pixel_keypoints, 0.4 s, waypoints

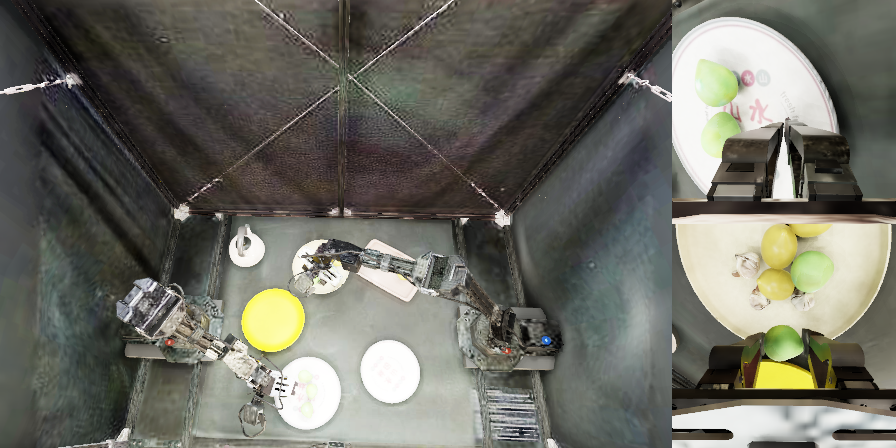R -70 171 1238, -28 49 82, 77 63 -12, 38. L -137 498 1132, 41 60 69, -87 3 49, 0. Camera 1252, 0 -45 -89

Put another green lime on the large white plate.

R496627430482642434485650435 L432729505449747506455748507
